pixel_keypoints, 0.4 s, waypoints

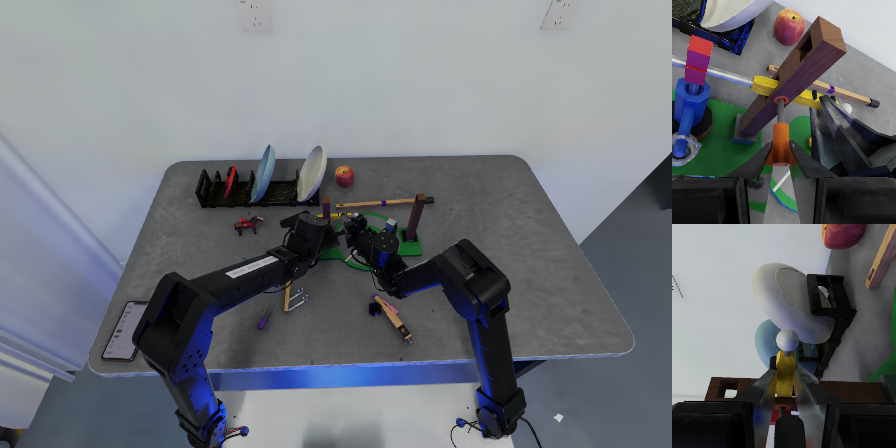R 22 -16 925, -53 -65 55, 3 63 78, 14. L -26 27 884, 27 -24 93, 88 -34 -34, 13. Camera 832, 1 -63 -78

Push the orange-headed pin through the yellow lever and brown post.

R533536500508488506508495495 L475534502493512504487516499
